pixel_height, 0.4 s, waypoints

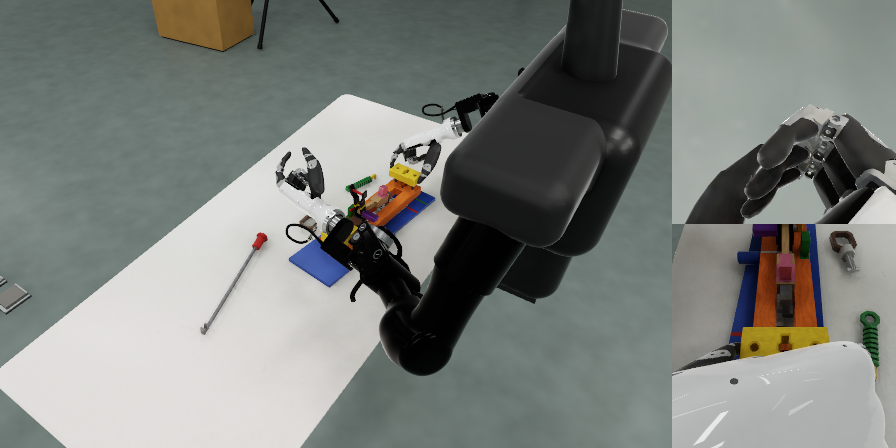R 175 777 1099, -48 65 -59, -78 0 63, 74, tips -35 95 226, -26 185 201, -40 120 158, -60 125 150, -80 130 142. L -79 578 900, -19 -74 64, -85 46 27, 31, tips 36 122 223, 31 169 207, 41 123 159, 61 128 151, 82 134 144. Camera 841, 0 65 76, 100 0 0

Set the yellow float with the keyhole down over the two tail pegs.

R405179053500500500455t500500500i500500500l500500500 L297152263500500500506t500500500i500500500
